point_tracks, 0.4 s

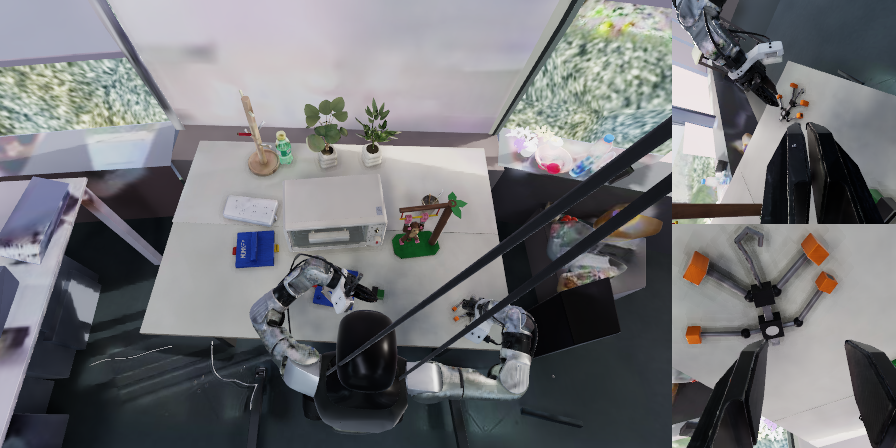R 401 246 1068, -4 16 99, -89 -45 4, 41. L 96 193 935, 88 44 17, -46 73 50, 0. Camera 1137, -1 -47 -88
0: (491.0, 310.7, 0.950)
1: (481.6, 312.5, 1.067)
2: (462.8, 302.9, 1.069)
10: (332.1, 279.8, 0.915)
11: (371.3, 301.5, 0.940)
12: (375.3, 296.6, 0.930)

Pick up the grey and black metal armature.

0: (489.1, 313.8, 0.953)
1: (486.5, 313.9, 1.066)
2: (466.2, 307.2, 1.075)
10: (332.3, 279.8, 0.915)
11: (371.4, 301.6, 0.940)
12: (375.4, 296.6, 0.930)
